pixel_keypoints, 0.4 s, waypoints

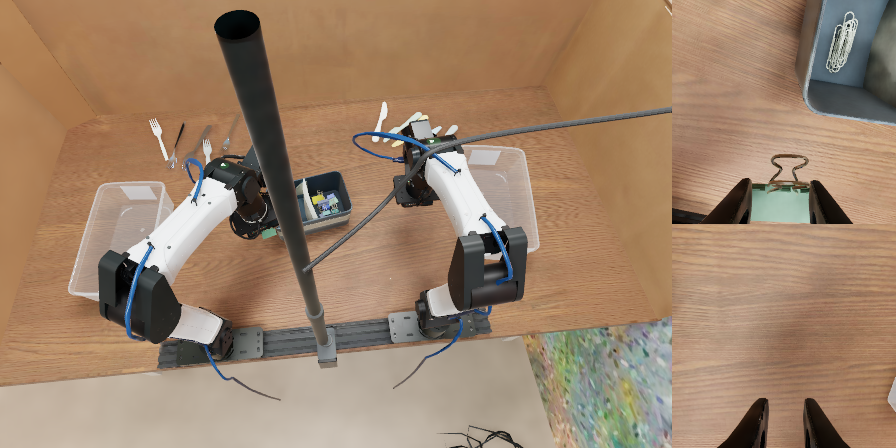R 181 -54 926, 1 32 95, 99 -10 2, 19. L -163 8 895, 7 35 93, 90 -43 9, 29. Camera 965, -2 -46 -89

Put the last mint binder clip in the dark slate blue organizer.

R585435500566468500584465500 L467445529483471525467481528
